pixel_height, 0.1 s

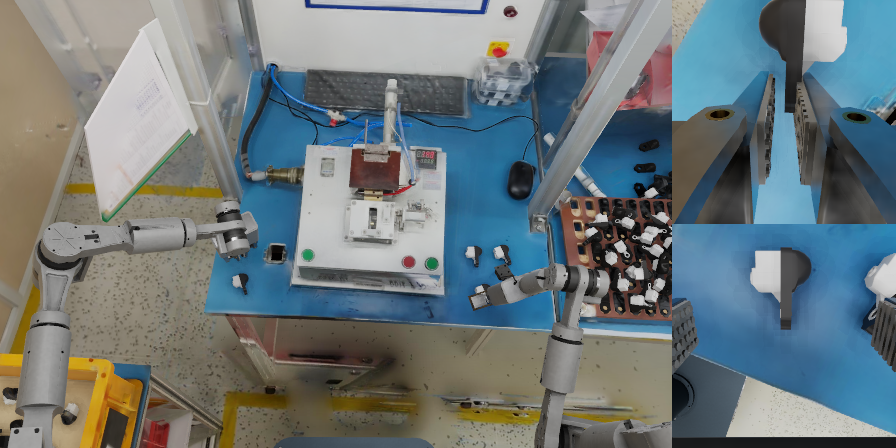R 329 1246 440, -8 97 24, 95 0 32, 81. L -253 1261 554, -10 98 16, 87 1 50, 10. Camera 1302, -2 89 45, 100 2 0

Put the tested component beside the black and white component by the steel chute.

R494296055500500500500 L240254042500500500495
